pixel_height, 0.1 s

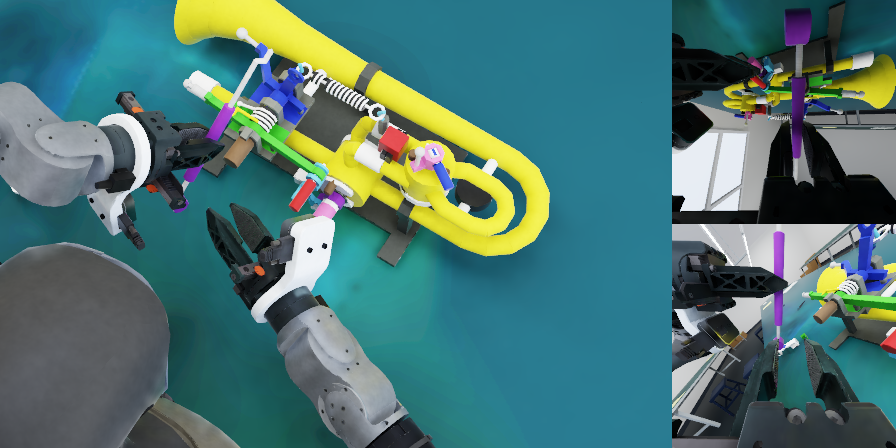R -109 789 312, -56 2 83, 65 63 43, 26. L -122 743 367, 62 66 43, -61 6 79, 10. Camera 949, 0 93 36, 100 0 0

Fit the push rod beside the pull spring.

R264205175503506501499 L208138211488502492490
